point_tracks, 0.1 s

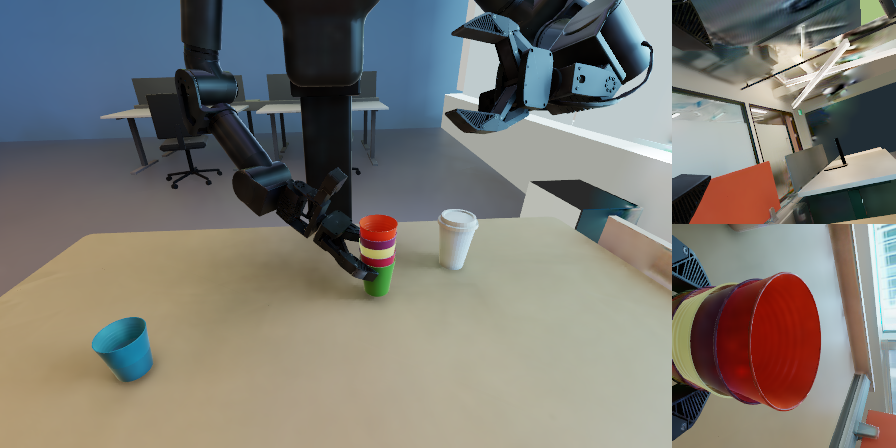R 100 93 669, 79 59 -17, -48 41 -77, 75. L 149 -210 425, -95 0 -31, -4 99 12, 103. Camera 466, -3 -89 -45
0: (338.4, 234.0, 0.690)
1: (390.2, 256.5, 0.706)
2: (373.9, 279.7, 0.632)
10: (513.9, 82.3, 0.462)
11: (441.8, 116.4, 0.433)
12: (449.3, 21.5, 0.418)

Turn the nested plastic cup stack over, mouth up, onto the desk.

0: (339.2, 236.9, 0.693)
1: (389.8, 260.6, 0.704)
2: (375.8, 281.0, 0.640)
10: (513.9, 82.3, 0.462)
11: (441.8, 116.2, 0.433)
12: (449.5, 21.3, 0.418)
